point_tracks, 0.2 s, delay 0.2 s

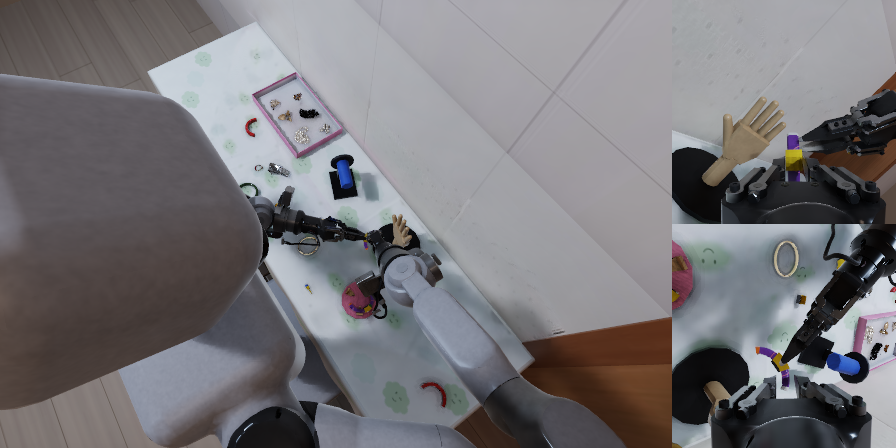R 97 32 982, -14 -27 95, -52 -80 -30, 19. L 76 34 1005, 98 21 -1, -10 40 -91, 18. Camera 1105, 0 -38 -93
0: (384.3, 251.1, 0.868)
1: (375.8, 241.7, 0.988)
2: (368.7, 230.1, 0.976)
10: (320.8, 227.2, 1.006)
11: (363.5, 239.6, 0.987)
12: (363.9, 233.6, 1.022)

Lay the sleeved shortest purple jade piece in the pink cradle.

0: (383.6, 249.4, 0.876)
1: (375.4, 240.3, 0.997)
2: (368.3, 228.7, 0.985)
10: (320.8, 227.3, 1.006)
11: (363.6, 238.2, 0.995)
12: (363.8, 235.0, 1.014)
